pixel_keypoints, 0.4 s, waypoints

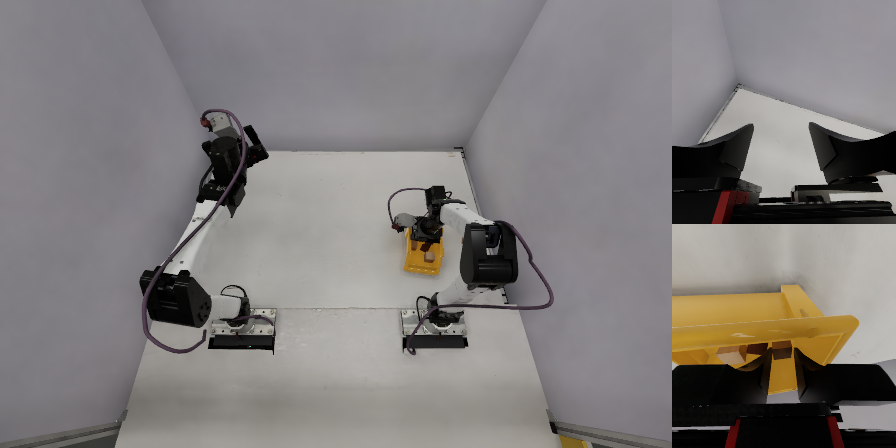R 349 48 1040, -5 34 94, 12 -93 35, 35. L -276 -226 844, -18 -75 64, 95 -31 -9, 92. Camera 967, 0 -49 -87

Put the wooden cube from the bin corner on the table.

R607504501594529502594512499 L407425500426378500391397500
